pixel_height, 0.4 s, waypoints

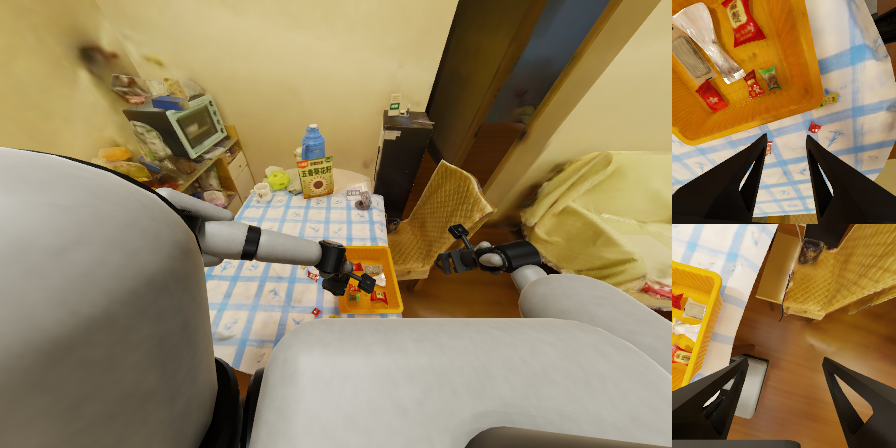R 393 563 364, -13 87 48, 97 0 26, 89. L 9 590 279, 2 100 0, -37 0 -93, 46. Base. Camera 711, 0 72 69, 100 0 0

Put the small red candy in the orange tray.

R448261148500500500500 L316305049501525503501 B500500500
